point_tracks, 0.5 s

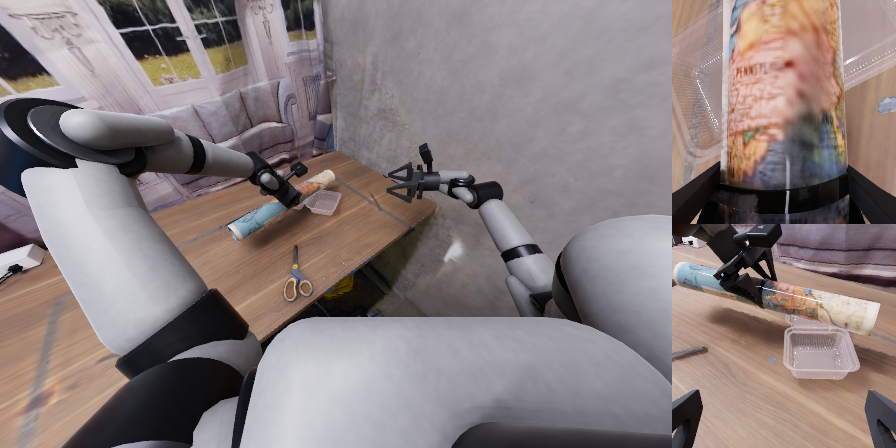R 176 -133 600, -95 -4 30, 25 -69 68, 89. L -166 -99 700, 15 17 97, 72 66 -22, 59. Base. Camera 545, 1 -70 -71
0: (432.8, 181.2, 0.563)
1: (390.3, 192.1, 0.562)
2: (391.9, 173.6, 0.637)
10: (276.7, 185.5, 0.583)
11: (298.6, 204.1, 0.692)
12: (284.4, 190.8, 0.709)
base: (0.000, 0.000, 0.000)

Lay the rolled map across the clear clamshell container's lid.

0: (432.8, 181.3, 0.563)
1: (390.3, 192.1, 0.562)
2: (391.9, 173.6, 0.637)
10: (291.6, 181.3, 0.607)
11: (308.8, 198.8, 0.718)
12: (294.8, 187.6, 0.731)
